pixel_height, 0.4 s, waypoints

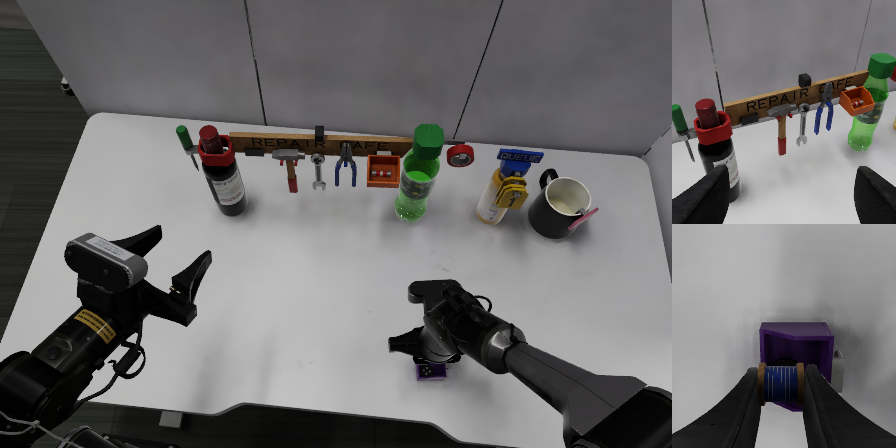R 152 872 218, 0 100 7, 100 0 2, 21. L -193 596 272, 43 34 84, 89 0 -46, 68. Camera 938, 0 89 46, 100 0 0

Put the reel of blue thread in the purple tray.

R431352063500500499488 L178249343500500500501
